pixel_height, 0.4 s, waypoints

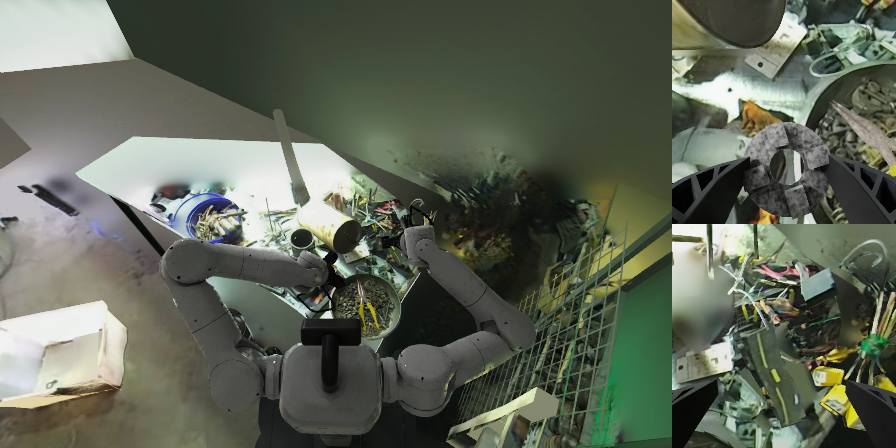R 200 1050 641, -5 81 59, 99 -3 12, 89. L -31 1135 552, 25 89 38, 83 0 -56, 61. Camera 1273, -1 83 56, 100 2 0

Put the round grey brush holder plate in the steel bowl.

R401240223500500500499 L367285112500500500474
